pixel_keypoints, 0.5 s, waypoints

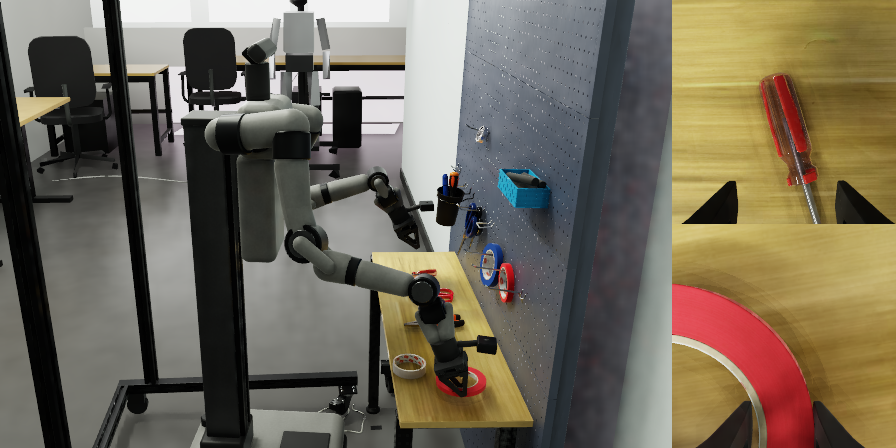R 282 369 1536, 38 89 26, -16 34 -93, 24. L 248 59 2141, 51 81 30, 0 34 -94, 39. Base. Camera 907, 0 -94 -34

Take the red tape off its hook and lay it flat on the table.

R611687500628751493628759507 L561482500580535498578522502 B500500500
